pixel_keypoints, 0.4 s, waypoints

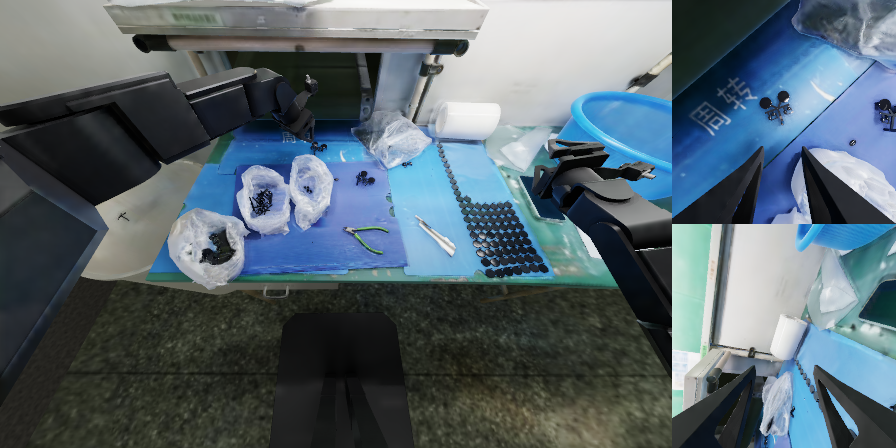R 497 -160 442, 16 -76 63, 31 64 70, 66. L -93 -269 574, 27 18 95, 76 56 -32, 41. Base. Camera 463, 0 -49 -87

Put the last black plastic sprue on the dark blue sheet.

R743448500720371494701424505 L457333564483381551468367553 B500500500
